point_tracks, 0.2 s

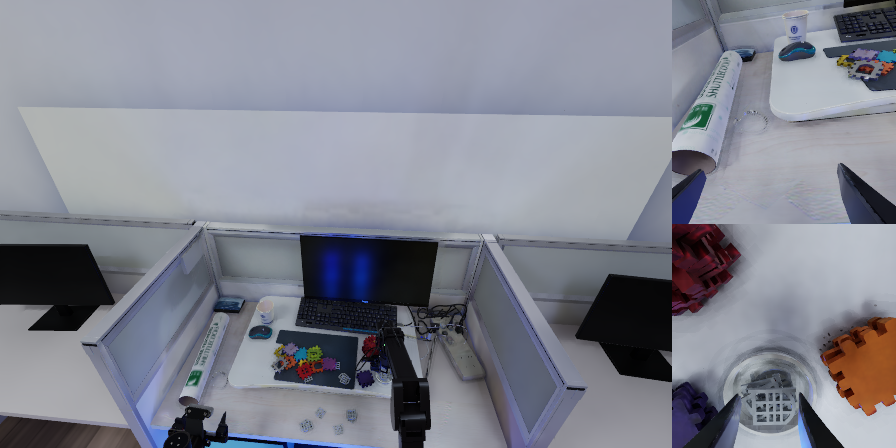R 177 537 1145, 2 75 66, 99 6 -11, 39. L -391 590 981, 7 -25 97, 99 11 -4, 87. Camera 1121, 0 -86 -50
0: (387.7, 356.3, 1.066)
1: (376.7, 371.0, 1.148)
2: (393.2, 372.8, 1.142)
10: (190.2, 450.3, 0.865)
11: (227.0, 416.3, 0.978)
12: (193.3, 411.6, 0.983)

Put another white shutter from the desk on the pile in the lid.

0: (387.7, 356.2, 1.065)
1: (375.9, 370.6, 1.148)
2: (394.1, 372.7, 1.141)
10: (190.2, 450.3, 0.865)
11: (227.0, 416.2, 0.978)
12: (193.3, 411.6, 0.983)
